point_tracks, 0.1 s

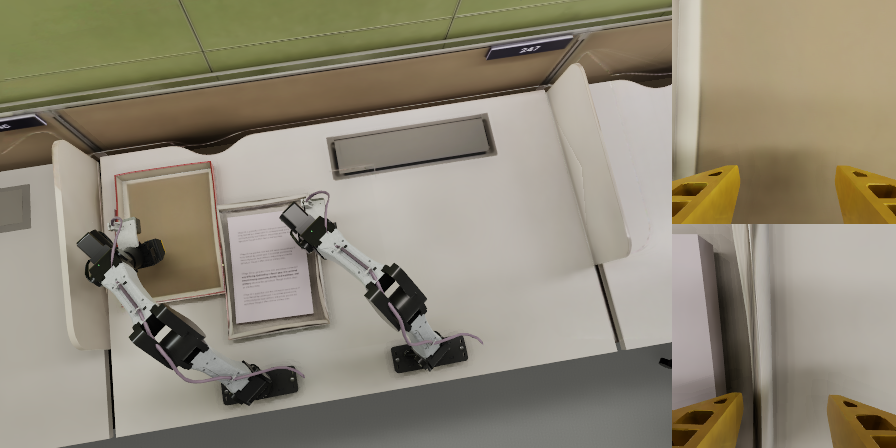R -45 30 1403, 2 -2 100, 99 -15 -2, 46. L -512 69 1374, 5 -19 98, 96 -24 -10, 51. Camera 1431, 0 -22 -98
0: (317.0, 236.8, 1.283)
1: (307.9, 236.6, 1.404)
2: (331.3, 233.1, 1.402)
10: (126.8, 261.2, 1.256)
11: (159.3, 246.3, 1.370)
12: (135.0, 252.6, 1.377)

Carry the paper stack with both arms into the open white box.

0: (313.0, 238.6, 1.292)
1: (302.2, 239.4, 1.411)
2: (325.5, 235.8, 1.413)
10: (108.6, 257.6, 1.243)
11: (139.7, 239.1, 1.356)
12: (114.2, 243.6, 1.359)
